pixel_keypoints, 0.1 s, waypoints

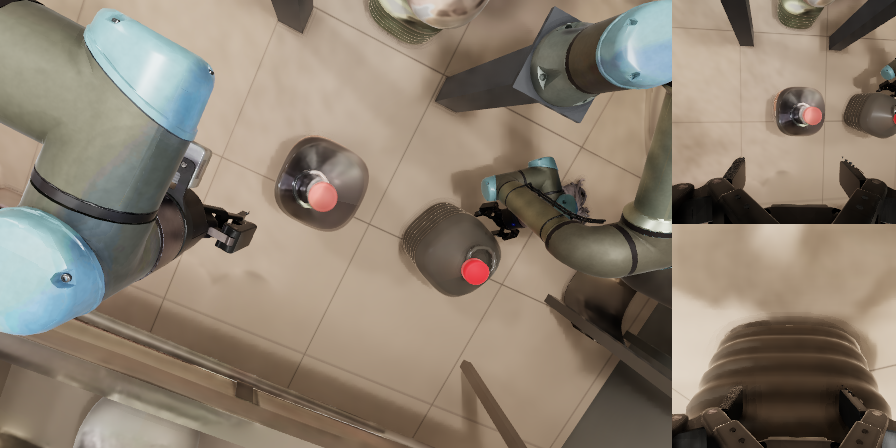R 514 2 1451, -47 17 86, 65 73 21, 87. L -164 -27 544, 6 -17 98, 90 43 2, 87. Camera 1531, 5 22 -97

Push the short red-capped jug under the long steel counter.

R672498496634489496653525496 L335492501414497501337443500
